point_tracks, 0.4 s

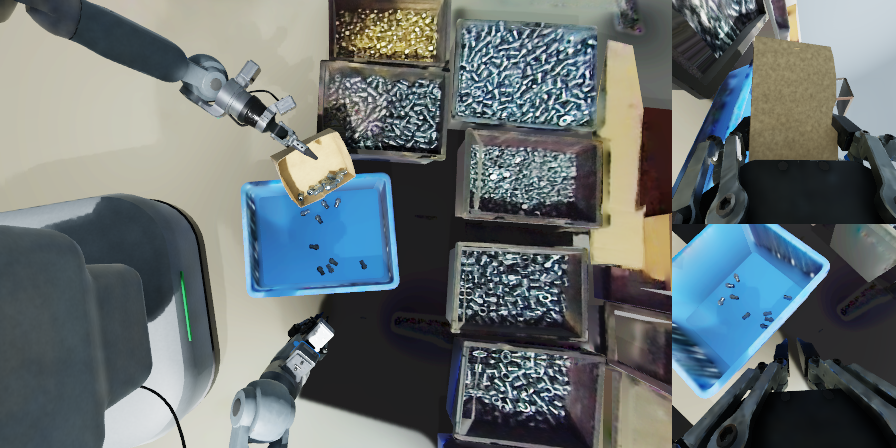R -29 222 860, 31 -29 91, 75 66 -5, 14. L -51 -156 845, 80 56 19, 11 17 -98, 79. Camera 1058, 0 -8 -100
0: (304.2, 346.6, 0.752)
1: (318.4, 312.0, 0.861)
2: (329.1, 321.5, 0.860)
10: (271.5, 126.4, 0.822)
11: (315.4, 157.4, 0.797)
12: (313.2, 157.9, 0.894)

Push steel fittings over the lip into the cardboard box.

0: (304.2, 346.6, 0.752)
1: (318.5, 312.1, 0.861)
2: (329.3, 321.6, 0.859)
10: (252.9, 115.8, 0.833)
11: (299.9, 129.1, 0.789)
12: (302.4, 139.8, 0.885)
